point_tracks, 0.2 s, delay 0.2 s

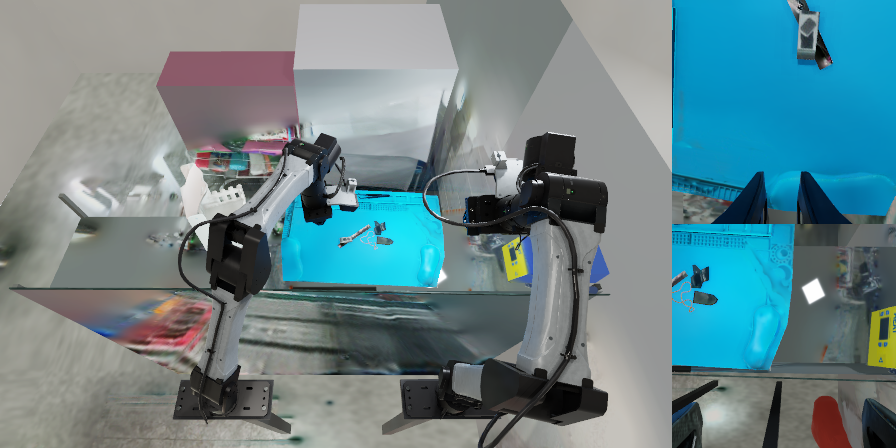R 290 -10 693, -2 8 100, 100 -3 2, 80. L -41 -15 931, 8 49 87, 16 85 -50, 18. Camera 886, 0 -54 -84
0: (520.8, 211.5, 0.573)
1: (461.8, 219.6, 0.692)
2: (513.5, 218.3, 0.694)
10: (313.4, 191.8, 0.827)
11: (320.9, 224.6, 0.921)
12: (318.8, 212.1, 0.940)

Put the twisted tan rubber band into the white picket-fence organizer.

0: (520.8, 211.6, 0.573)
1: (461.8, 219.6, 0.692)
2: (513.4, 218.2, 0.694)
10: (336.6, 200.9, 0.852)
11: (345.8, 232.3, 0.944)
12: (343.5, 220.3, 0.964)
